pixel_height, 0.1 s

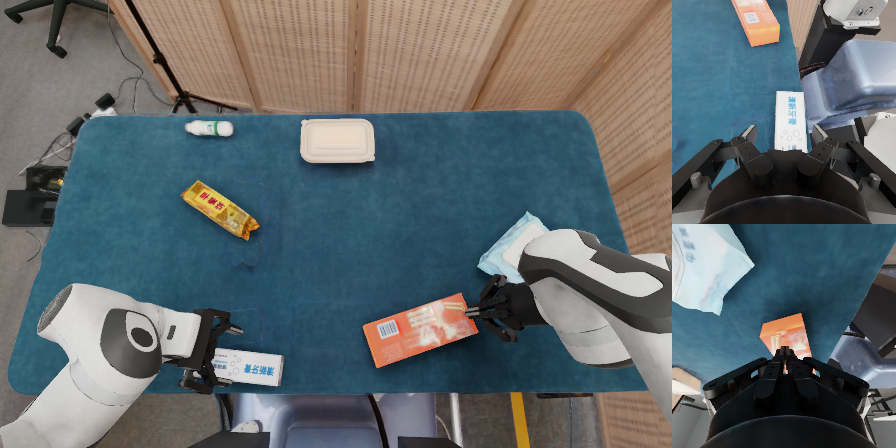R 265 754 106, -50 87 0, 0 0 -100, 1. L -216 770 24, 51 85 -16, -10 -13 -99, 85. Camera 848, -2 93 37, 100 2 0

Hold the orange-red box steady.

R476312093500500500499 L231363066502501502499
